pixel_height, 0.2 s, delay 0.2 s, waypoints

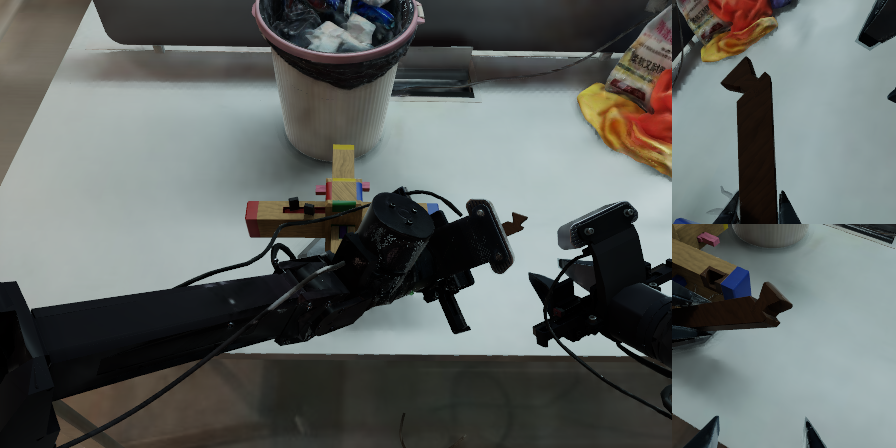R 253 503 294, -35 58 74, 91 0 42, 39. L 170 519 344, 75 40 52, 38 38 -85, 16. Camera 716, 2 81 58, 100 -2 0

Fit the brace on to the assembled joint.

R551275213500500500501 L422238198455472518484
